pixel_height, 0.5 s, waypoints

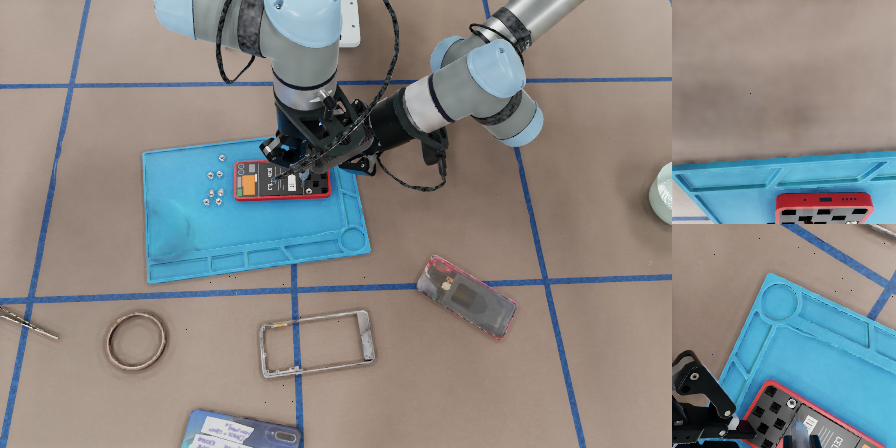R -11 700 417, 0 100 0, -83 0 -56, 15. L 25 768 469, -72 69 -4, 6 0 -100, 22. Camera 805, 5 91 41, 100 -5 0

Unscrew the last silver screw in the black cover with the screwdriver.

R312165105500504500485 L327156038500500500499
